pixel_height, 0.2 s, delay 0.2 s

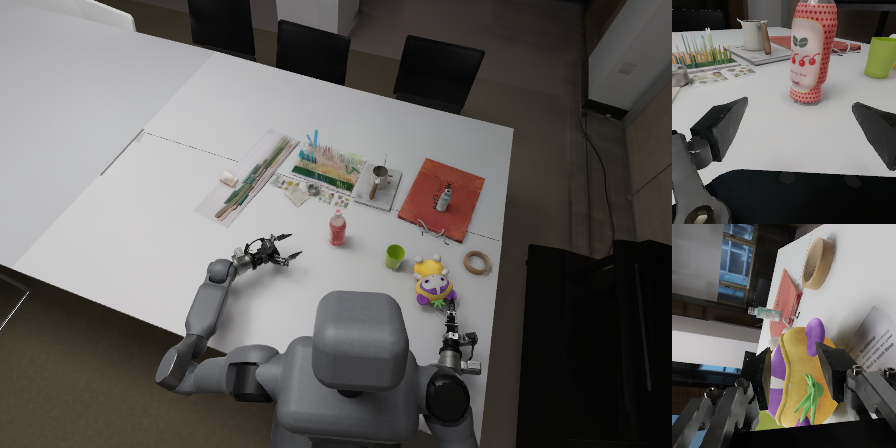R 440 1193 432, 25 17 95, 30 92 -24, 41. L -130 1203 676, 86 14 50, 50 0 -86, 87. Camera 1289, 2 84 54, 100 -2 0

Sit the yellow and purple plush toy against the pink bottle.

R451306087500513522499 L296243086500500500501
